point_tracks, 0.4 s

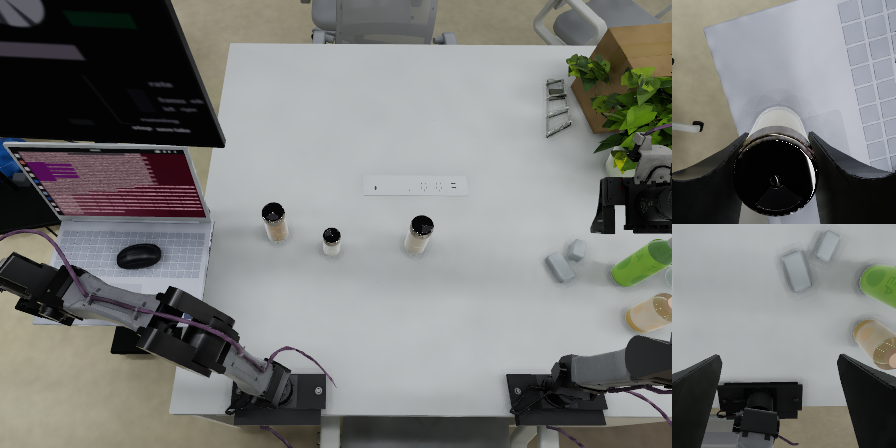R 545 4 849, 1 2 100, 100 0 -1, 87. L -560 166 924, -60 16 78, 28 -88 40, 43. Camera 1064, 1 -46 -89
0: (663.9, 224.9, 0.729)
1: (590.2, 225.9, 0.849)
2: (645.8, 225.8, 0.848)
10: (78.3, 301.3, 0.831)
11: (77.6, 288.8, 0.937)
12: (62.2, 317.2, 0.912)

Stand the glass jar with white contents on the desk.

0: (663.9, 224.9, 0.729)
1: (590.2, 225.8, 0.849)
2: (645.8, 225.8, 0.848)
10: (78.2, 301.6, 0.831)
11: (72.1, 298.8, 0.928)
12: (67.2, 307.8, 0.920)
